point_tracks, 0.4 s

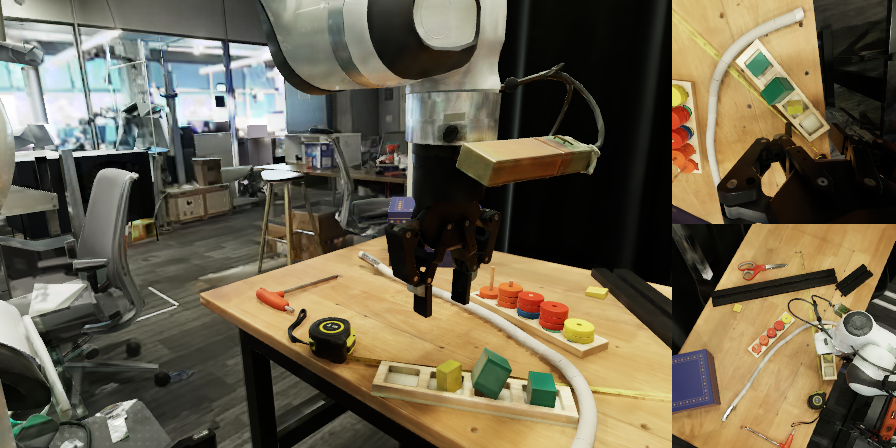R 115 83 473, 2 97 26, -85 15 -50, 48. Camera 316, -4 -97 -24
0: (447.2, 191.3, 0.443)
1: (464.4, 293.6, 0.490)
2: (418.1, 308.5, 0.457)

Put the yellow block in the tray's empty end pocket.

0: (449.2, 210.1, 0.451)
1: (465.7, 308.5, 0.499)
2: (425.3, 327.0, 0.460)
